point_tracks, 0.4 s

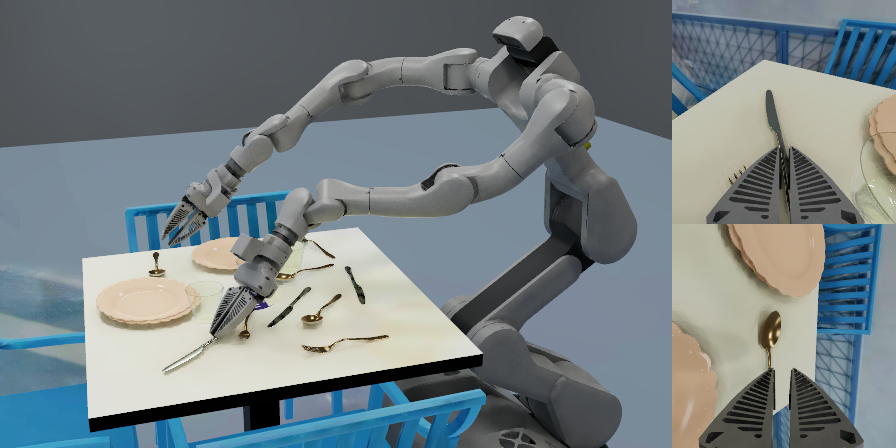R -434 36 2059, -70 71 8, -66 -60 -45, 20. L -253 230 1702, -54 79 -29, -71 -24 67, 10. Camera 822, 0 -94 -34
0: (200.6, 205.2, 2.049)
1: (174.6, 242.5, 2.068)
2: (163.0, 233.4, 2.050)
10: (250.0, 285.5, 1.736)
11: (214.0, 328.8, 1.712)
12: (222.5, 333.3, 1.692)

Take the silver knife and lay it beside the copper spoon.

0: (200.6, 205.3, 2.049)
1: (174.7, 242.7, 2.068)
2: (162.9, 233.4, 2.050)
10: (249.6, 276.1, 1.729)
11: (214.7, 320.1, 1.701)
12: (220.4, 323.1, 1.688)
